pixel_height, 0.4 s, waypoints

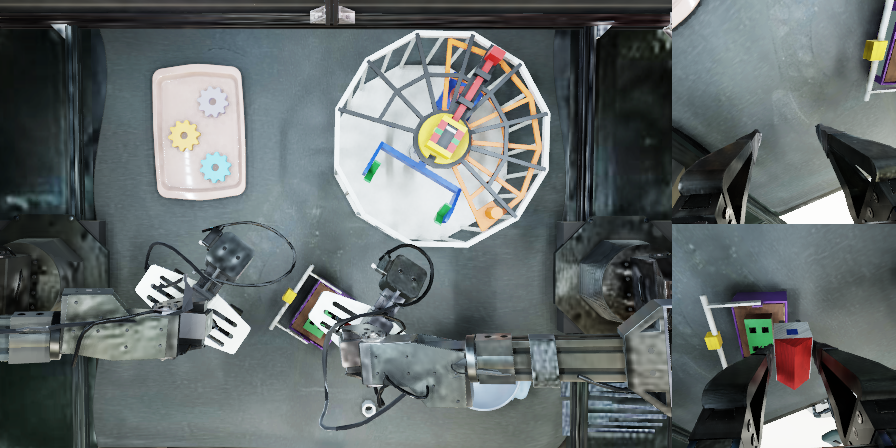R 36 772 -169, -4 100 -1, 84 3 -54, 30. L -184 768 -134, -1 100 1, 83 2 -56, 49. Camera 897, 1 100 -3, 100 -1 0

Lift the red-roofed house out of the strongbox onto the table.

R441311132500499498490 L290315109499498497499
